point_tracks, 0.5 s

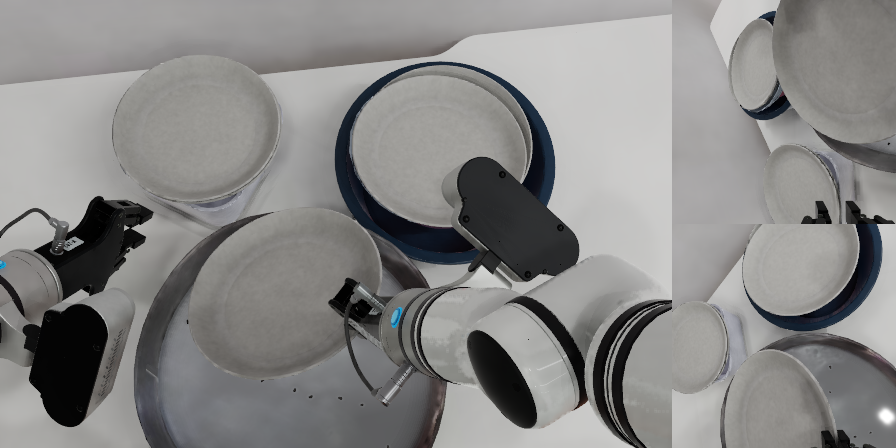R 21 85 711, -26 9 96, 76 63 14, 5. L -180 3 746, 34 -32 89, -35 83 43, 19. Camera 939, 0 -33 -95
0: (408.9, 328.0, 0.595)
1: (349.9, 314.7, 0.709)
2: (372.0, 332.8, 0.712)
10: (47.1, 276.8, 0.640)
11: (128.8, 244.9, 0.755)
12: (139.6, 208.3, 0.738)

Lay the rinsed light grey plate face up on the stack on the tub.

0: (435.2, 313.4, 0.620)
1: (360.5, 283.4, 0.728)
2: (376.2, 297.2, 0.735)
10: (85.2, 340.5, 0.612)
11: (165.1, 296.3, 0.726)
12: (177.5, 259.8, 0.709)
